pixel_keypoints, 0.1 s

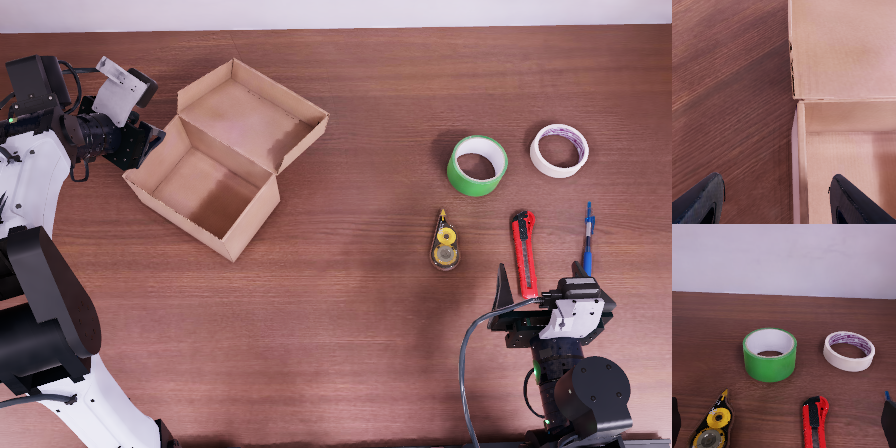R 261 63 750, -3 -86 50, 100 -4 -1, 94. L -288 -146 887, 36 -24 90, 82 53 -19, 50. Camera 897, 0 -36 -93

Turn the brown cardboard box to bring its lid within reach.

R722710500 L262384523334388522301358521
